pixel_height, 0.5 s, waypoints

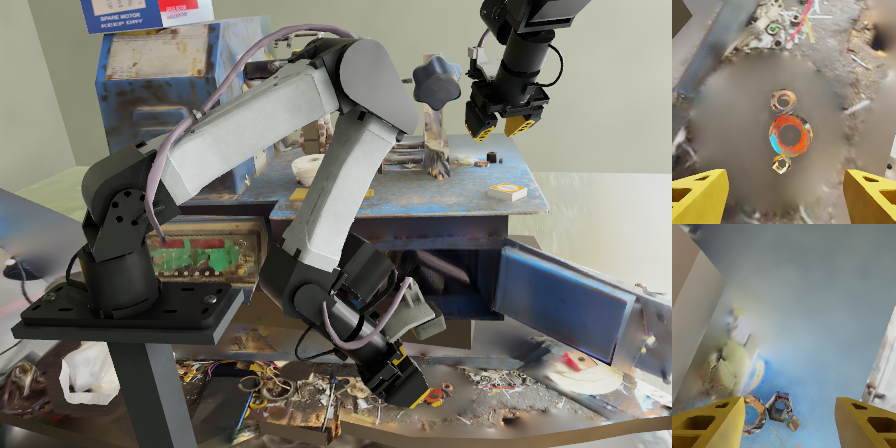R 241 232 866, -12 85 51, 97 -1 25, 46. L 59 499 597, 60 78 15, 26 -1 -97, 58. Camera 545, -4 40 92, 100 9 0

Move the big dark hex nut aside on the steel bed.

R493147287501463503499 L410377046500500500499
